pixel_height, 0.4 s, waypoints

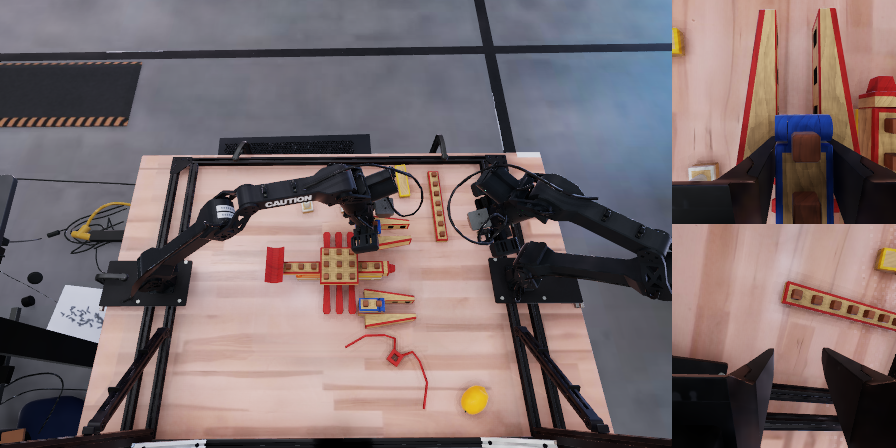R 350 881 408, -19 96 21, -23 -25 94, 32. L 87 919 413, 34 94 -1, 3 -2 -100, 31. Camera 1024, 0 91 42, 100 0 0

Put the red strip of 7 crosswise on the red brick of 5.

R473217138496505497499 L372228097500501501469
